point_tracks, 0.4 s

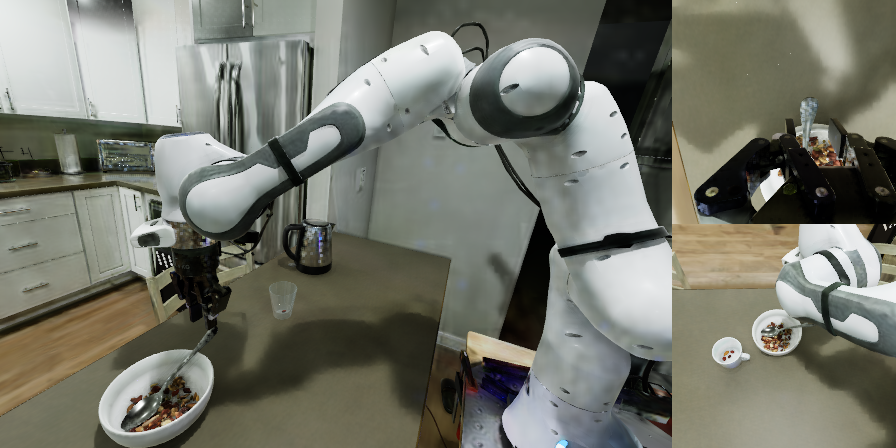R -259 186 548, -7 93 36, 88 23 -42, 37. Camera 497, 8 -95 -31
0: (197.3, 265.1, 0.505)
1: (193.9, 313.6, 0.560)
2: (213.9, 324.4, 0.536)

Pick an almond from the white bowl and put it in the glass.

0: (176.0, 271.3, 0.473)
1: (187.5, 318.6, 0.540)
2: (196.7, 334.9, 0.500)
